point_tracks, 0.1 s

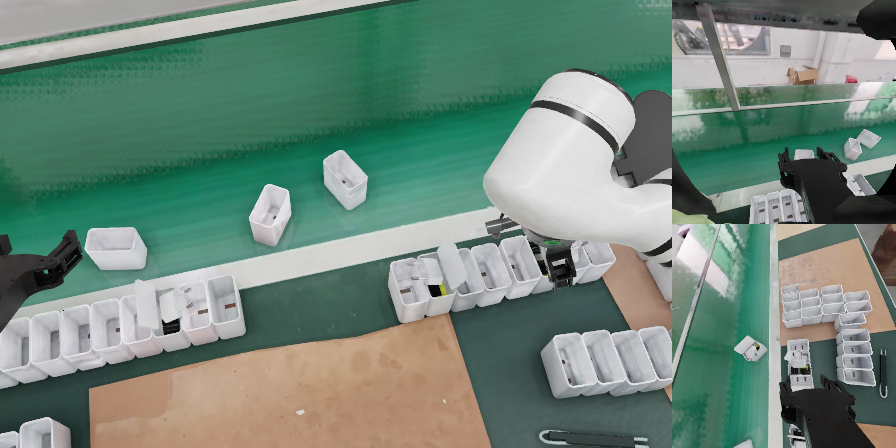R 228 24 669, 28 22 93, 21 93 -28, 61. L -296 21 611, -4 -44 90, 100 -7 1, 62. Camera 706, 0 -48 -87
0: (553.1, 221.9, 0.556)
1: (536.4, 211.6, 0.680)
2: (559.8, 282.7, 0.657)
10: (-23.3, 314.9, 0.503)
11: (76.9, 242.9, 0.611)
12: (-6.6, 248.4, 0.610)

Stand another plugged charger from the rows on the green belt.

0: (549.4, 226.4, 0.562)
1: (536.1, 211.2, 0.685)
2: (559.9, 282.3, 0.664)
